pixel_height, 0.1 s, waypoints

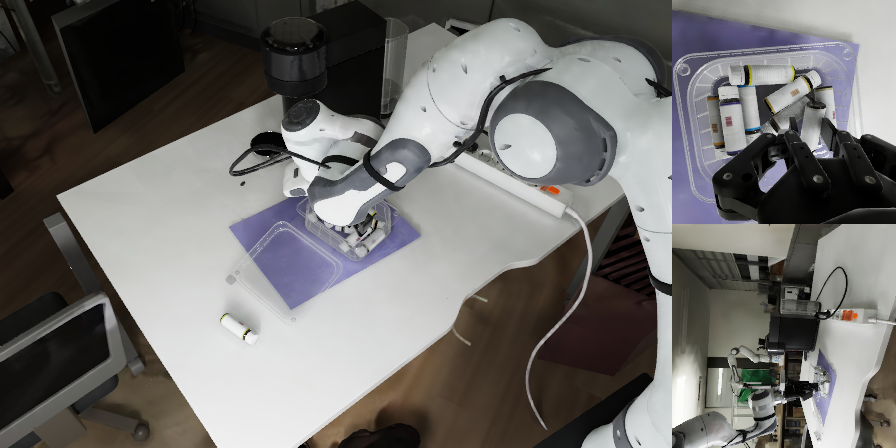R 40 908 775, 29 95 14, 64 -8 -76, 34. Camera 959, 0 76 65, 100 0 0

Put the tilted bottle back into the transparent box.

R357213106507497498515
